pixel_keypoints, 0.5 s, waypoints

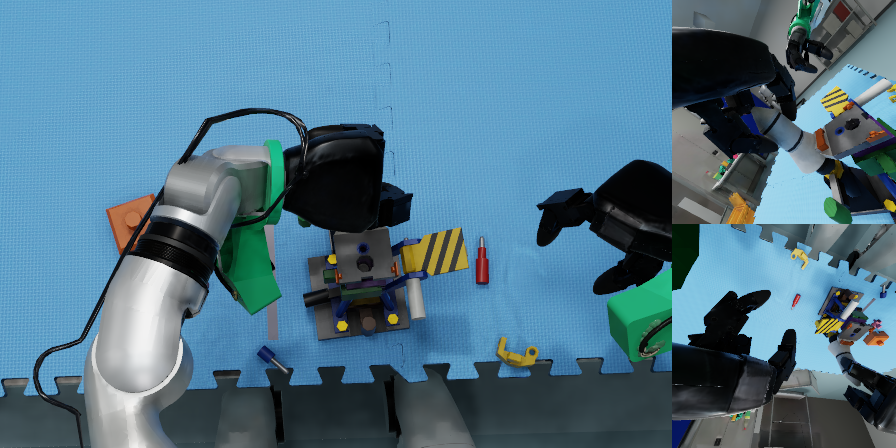R 222 33 880, -33 44 84, -77 -63 2, 54, tips -5 50 136, -7 113 134, -43 38 56. L 20 -41 900, 24 -33 91, -92 -38 11, 37, tips 9 -63 134, 7 -105 135, -37 -38 67. Camera 1040, 0 -29 -96

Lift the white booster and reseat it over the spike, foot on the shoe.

R813465500769593500702512500t500500500i500499500m500500500 L490498508511433505529444509t500499500i500499500m500500500
